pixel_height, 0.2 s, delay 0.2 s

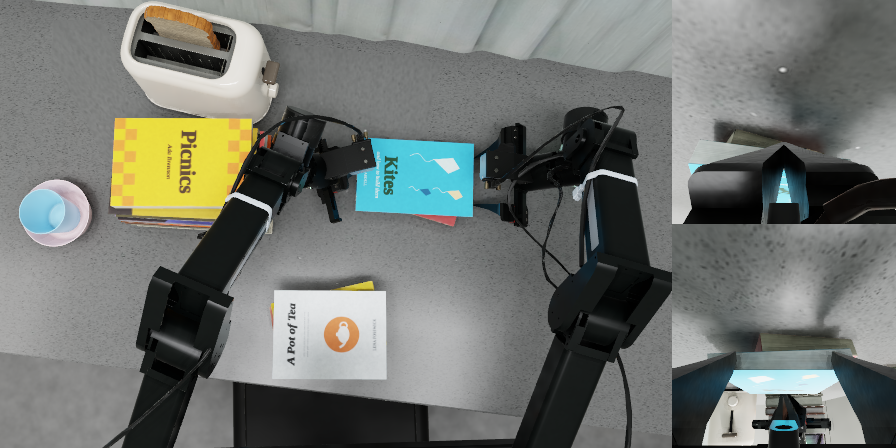R 273 925 170, -64 77 0, -5 -4 -100, 83. L 38 929 183, 56 82 12, -22 1 98, 0. Camera 961, 2 99 10, 100 -2 0

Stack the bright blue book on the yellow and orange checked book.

R465181043499499510501 L365178045501507491500
